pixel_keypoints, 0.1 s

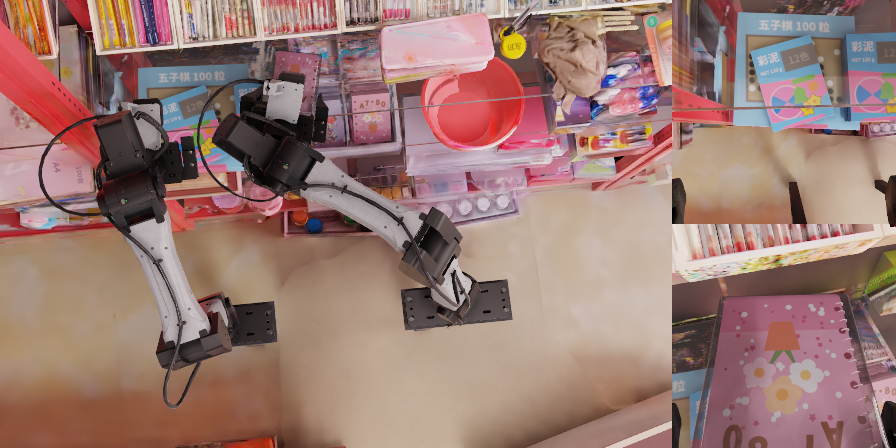R -79 -217 1431, 12 -72 68, 99 14 -2, 98. L -294 -119 1366, -4 -34 94, 100 -9 1, 98. Camera 1636, 0 -17 -99

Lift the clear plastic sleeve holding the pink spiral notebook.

R444382498421309500489321500
